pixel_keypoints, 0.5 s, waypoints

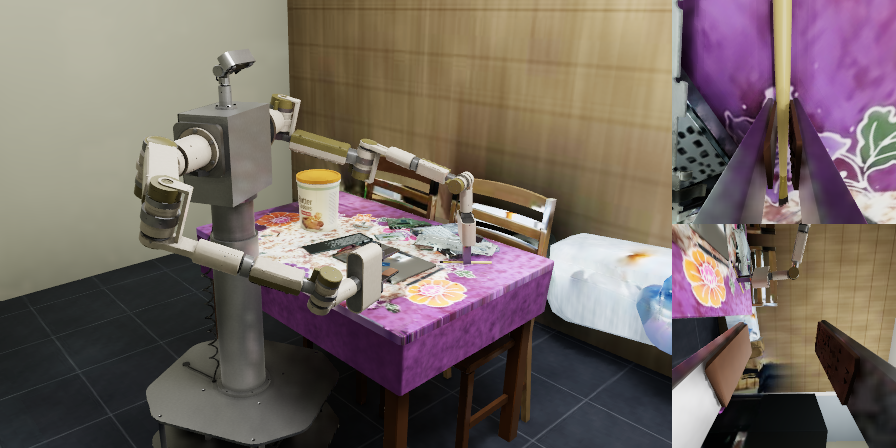R 143 94 1518, 60 -27 75, 0 -94 -34, 50. L 465 129 2128, 9 93 34, -6 35 -93, 8. Camera 863, 0 -94 -34

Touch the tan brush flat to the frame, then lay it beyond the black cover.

R529579500555572499556538501 L628489491629538494628536489
